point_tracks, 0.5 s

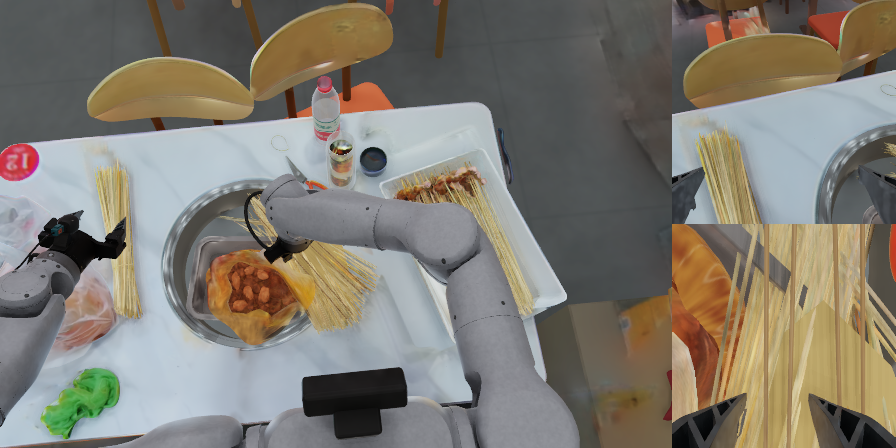R -84 60 1297, -1 36 93, 77 -59 24, 32. L -440 -7 1134, 13 -55 82, 99 15 -5, 83. Camera 1285, -1 -35 -94
0: (294.0, 232.4, 1.186)
1: (287.5, 259.2, 1.291)
2: (306.6, 244.5, 1.304)
10: (71.3, 258.2, 1.035)
11: (128.9, 224.3, 1.131)
12: (76.3, 216.0, 1.136)

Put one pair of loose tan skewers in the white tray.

0: (295.1, 236.6, 1.203)
1: (288.4, 262.9, 1.308)
2: (307.2, 248.5, 1.321)
10: (71.4, 258.3, 1.035)
11: (129.0, 224.3, 1.131)
12: (76.4, 216.0, 1.136)
